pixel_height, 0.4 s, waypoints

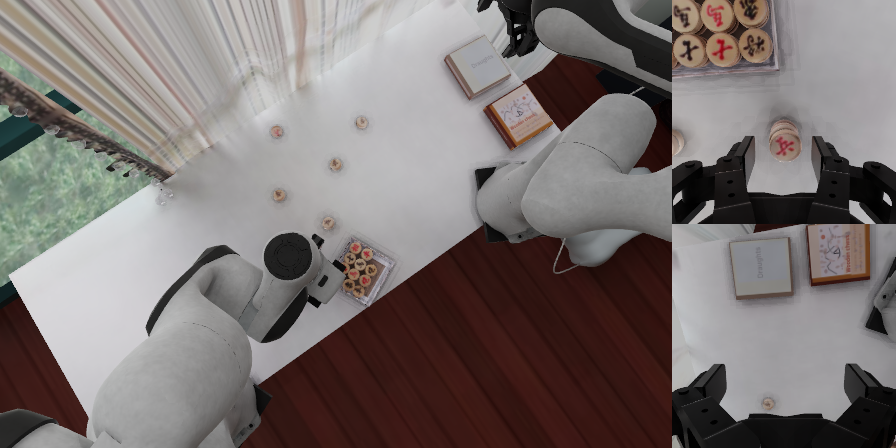R 279 749 434, -1 100 0, 43 0 -90, 85. L -64 999 41, 0 100 0, -58 0 -82, 42. Camera 1061, 1 99 13, 100 -1 0

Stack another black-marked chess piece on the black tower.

R496030312 L281203050500500500499
